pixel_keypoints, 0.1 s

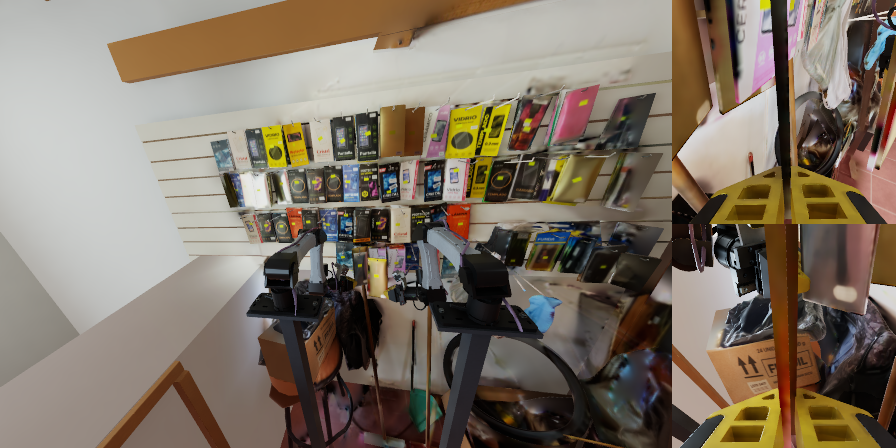R 228 310 895, -85 15 50, 49 -13 86, 4. L 94 294 991, 97 1 23, 22 17 -96, 2. Camera 694, -8 -93 -37

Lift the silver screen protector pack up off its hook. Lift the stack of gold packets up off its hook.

R580593497551593506552591493 L493589477517589479517587468
